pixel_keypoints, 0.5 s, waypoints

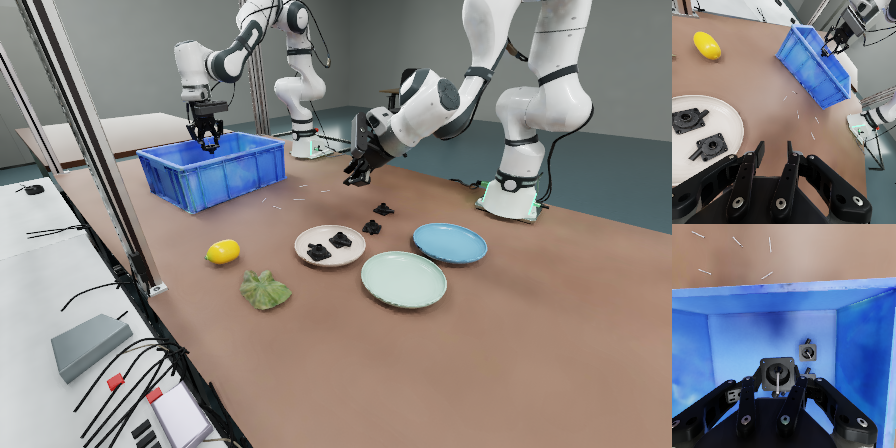R -497 -306 1150, 2 87 49, -62 40 -68, 54. L 36 -140 856, -55 35 76, 6 -89 45, 40. Camera 479, 0 -87 -49

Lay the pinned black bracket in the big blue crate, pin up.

R372373543382415529375418553 L542393514524432510523449502
